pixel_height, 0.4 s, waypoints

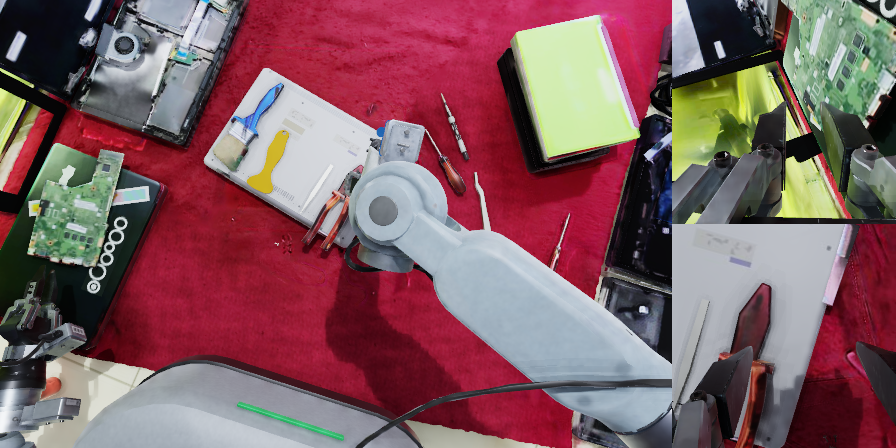R 71 639 139, 4 96 28, 98 2 -21, 64. L -503 637 -16, -14 37 92, 5 93 -37, 21. Camera 758, 0 99 11, 100 0 0

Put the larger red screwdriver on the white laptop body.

R429175095507448499501 L047274121500500500501
